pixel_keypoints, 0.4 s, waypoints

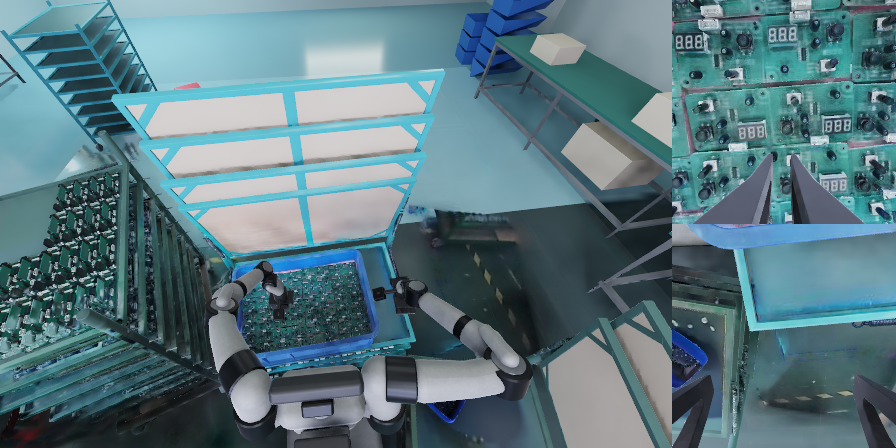R 243 295 1041, 3 59 81, -7 -80 59, 89. L -223 378 1182, 5 82 57, -100 8 -3, 11. Camera 1218, -2 -62 -79

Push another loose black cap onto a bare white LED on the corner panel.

L447601514450629513454628514
